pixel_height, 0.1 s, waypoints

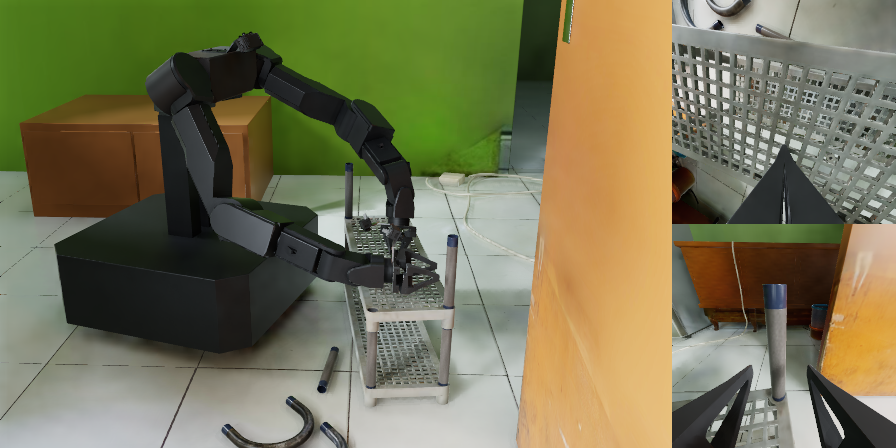R 216 629 1413, 100 1 -6, -6 0 -100, 60. L 157 709 1672, -6 95 -31, -26 28 92, 0. Camera 972, 0 34 94, 100 0 0

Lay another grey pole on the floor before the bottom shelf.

R449272342499498503502 L392263250502500502500
